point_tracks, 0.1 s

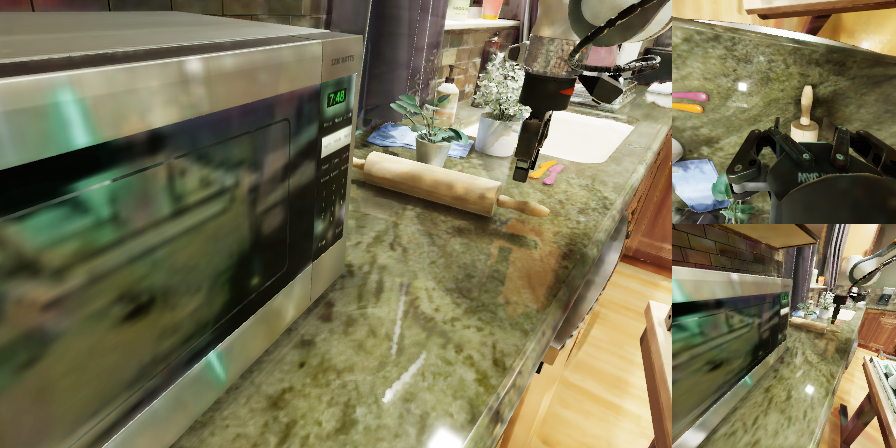R 324 -88 786, -7 89 45, -51 36 -78, 77. Camera 349, 7 -88 -46
0: (543.1, 102.6, 0.732)
1: (529.1, 165.7, 0.824)
2: (518.6, 181.2, 0.748)

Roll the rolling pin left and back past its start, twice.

0: (559.7, 71.3, 0.705)
1: (545.0, 139.6, 0.801)
2: (534.6, 154.5, 0.716)
